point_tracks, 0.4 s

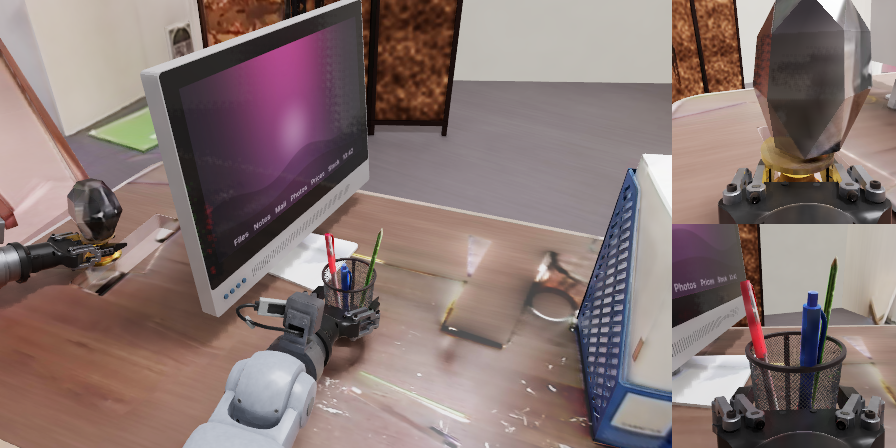R 29 113 868, 37 -28 89, 92 21 -32, 81. L -441 34 1058, 62 -17 77, 77 35 -54, 44. Camera 637, 0 -83 -55
0: (325.2, 326.0, 0.762)
1: (325.4, 285.3, 0.884)
2: (383.2, 301.1, 0.852)
10: (54.0, 254.0, 0.966)
11: (124.5, 247.2, 1.041)
12: (107.0, 235.3, 1.075)

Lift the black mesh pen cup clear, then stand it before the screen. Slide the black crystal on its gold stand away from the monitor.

0: (326.4, 325.0, 0.760)
1: (328.1, 284.2, 0.881)
2: (382.9, 299.2, 0.850)
10: (25.3, 245.8, 0.961)
11: (90.6, 231.7, 1.050)
12: (84.9, 228.4, 1.060)
